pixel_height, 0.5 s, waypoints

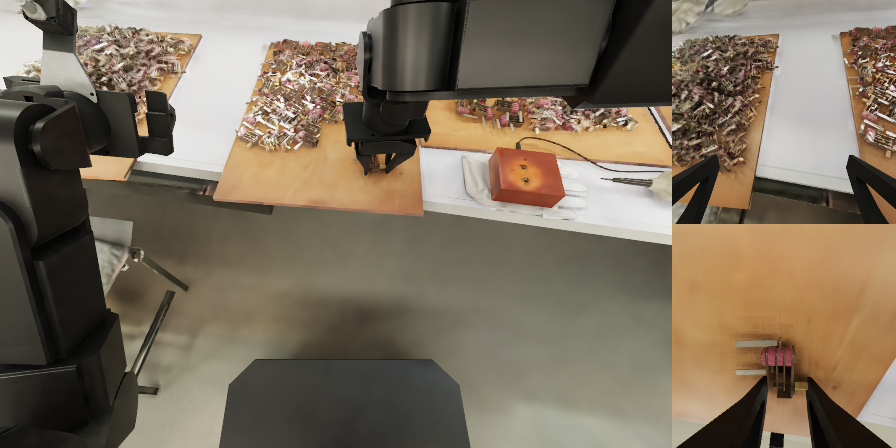R 61 345 296, 0 100 -1, 100 0 9, 29. L -263 258 311, -8 54 84, 99 13 0, 100. Base. Camera 366, 0 87 50, 100 0 0

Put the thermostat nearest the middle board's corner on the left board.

R374165021501500500494 L128111108500500500499
